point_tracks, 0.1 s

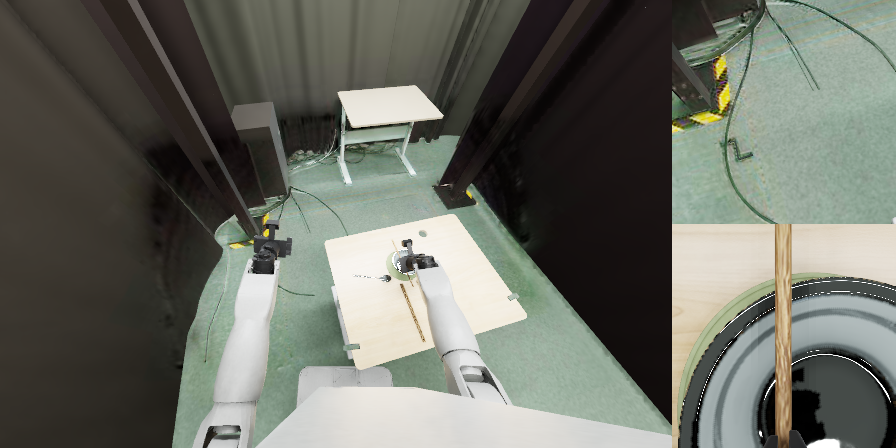R 319 179 1005, -11 10 99, 97 -19 13, 5. L -238 61 841, -10 -30 95, 99 9 13, 89. Base. Camera 999, 1 -57 -82
0: (415.4, 263.9, 0.887)
1: (400.9, 262.4, 1.004)
2: (405.7, 261.3, 1.007)
10: (269.9, 252.2, 0.727)
11: (289.9, 240.5, 0.848)
12: (261.7, 238.3, 0.834)
base: (0.000, 0.000, 0.000)

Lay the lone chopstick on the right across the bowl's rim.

0: (415.1, 264.2, 0.890)
1: (401.1, 262.6, 1.008)
2: (405.1, 261.7, 1.010)
10: (269.8, 252.2, 0.727)
11: (289.9, 240.5, 0.848)
12: (261.7, 238.3, 0.834)
